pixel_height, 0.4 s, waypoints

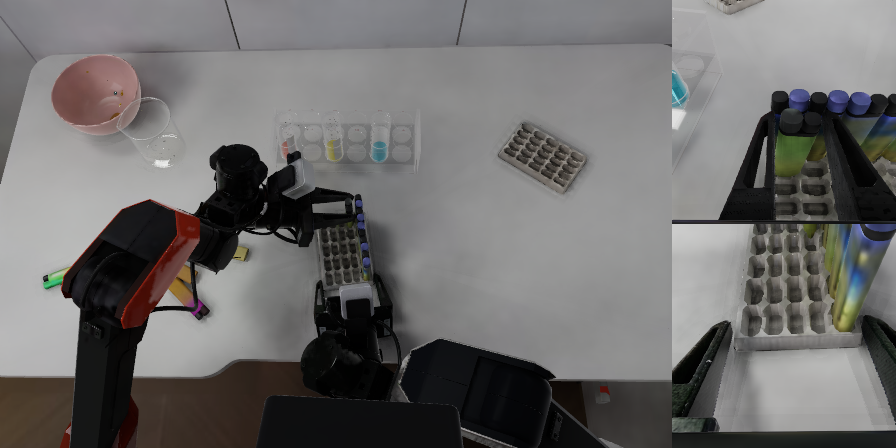R -18 854 270, -11 36 93, 99 2 12, 77. L -18 798 371, 97 21 9, 10 -3 -99, 26. Camera 868, -4 92 40, 100 4 0

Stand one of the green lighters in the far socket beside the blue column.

R349285014500500499488 L333207080500499500499
